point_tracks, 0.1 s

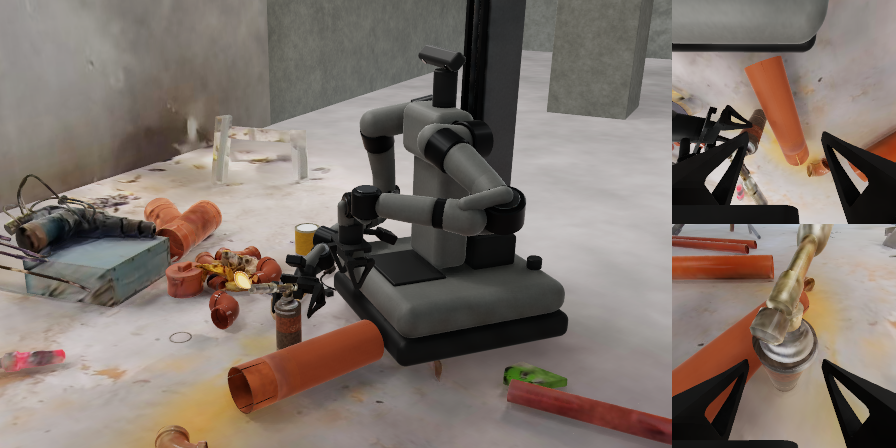R -111 217 1836, -26 72 -65, -96 -9 28, 89. L 33 121 1712, -1 93 36, 35 34 -87, 89. Camera 974, 0 -94 -34
0: (305.3, 274.5, 1.914)
1: (312.4, 313.8, 1.821)
2: (271.2, 308.3, 1.851)
10: (351.1, 228.2, 1.668)
11: (359.1, 285.9, 1.664)
12: (342.0, 267.0, 1.759)

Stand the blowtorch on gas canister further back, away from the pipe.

0: (303.8, 275.9, 1.906)
1: (311.0, 315.3, 1.813)
2: (269.7, 309.7, 1.842)
10: (351.1, 228.2, 1.668)
11: (359.1, 285.8, 1.664)
12: (342.0, 267.0, 1.759)
